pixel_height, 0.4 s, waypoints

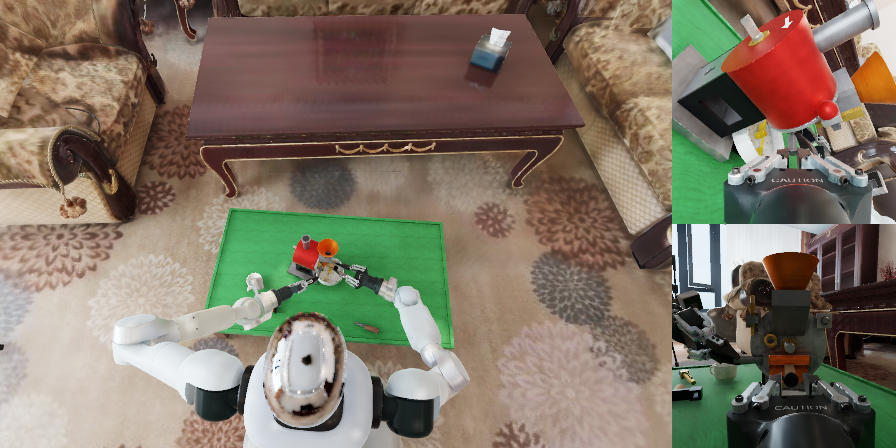R 35 1352 596, -91 -1 42, 42 -1 91, 27. L -45 1340 542, 79 30 54, 46 -87 -20, 10. Camera 1651, 2 86 51, 100 -2 0

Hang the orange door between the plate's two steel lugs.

R337267298500500500501 L316278311500500500490
